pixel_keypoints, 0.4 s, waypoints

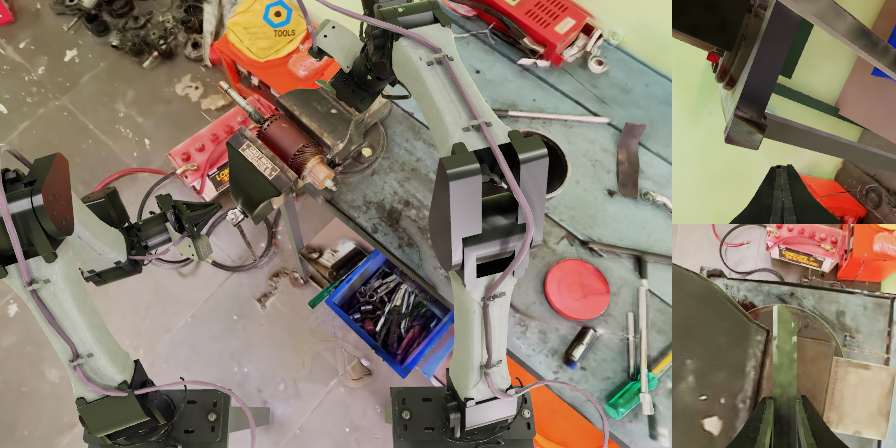R 15 -216 789, -37 6 93, 58 -76 28, 11. L -227 -31 895, 83 -40 40, 8 78 62, 0. Camera 816, -1 -36 -93

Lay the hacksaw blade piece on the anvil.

R543266506501320503517292507 L327520529390491525388479525
